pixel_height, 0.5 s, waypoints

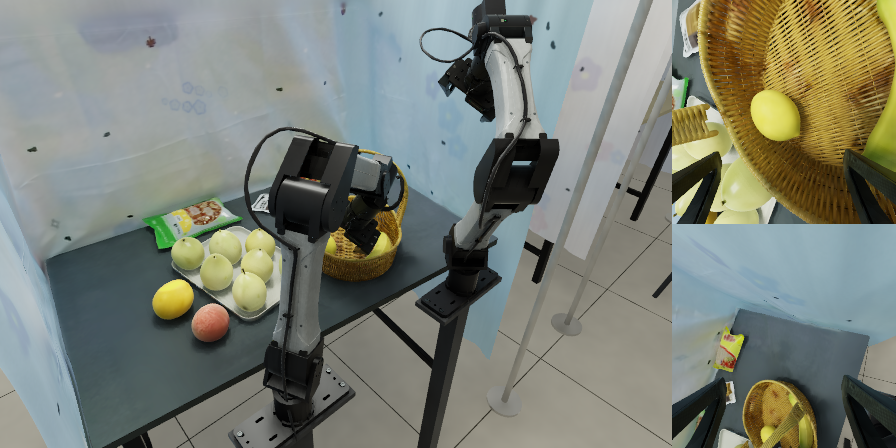R 284 350 949, 4 74 67, 74 43 -51, 91. L 4 621 837, -36 82 44, 80 51 -30, 98. Camera 719, 0 58 82, 100 1 0

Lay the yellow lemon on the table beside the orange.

R467104369500500500501 L335236079508493499479
